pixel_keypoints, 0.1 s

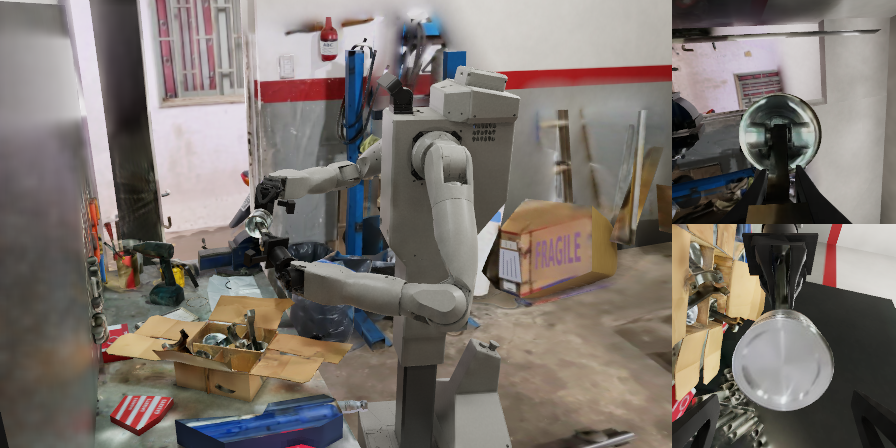R -248 -34 1942, -6 49 -87, 18 -85 -49, 89. L -220 41 1825, -50 -53 68, 18 -84 -52, 19. Base. Head 0 42. Camera 989, 0 -94 -34

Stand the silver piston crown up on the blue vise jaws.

R433467492425515493429467490 L446553500430516503429524497 B500500500
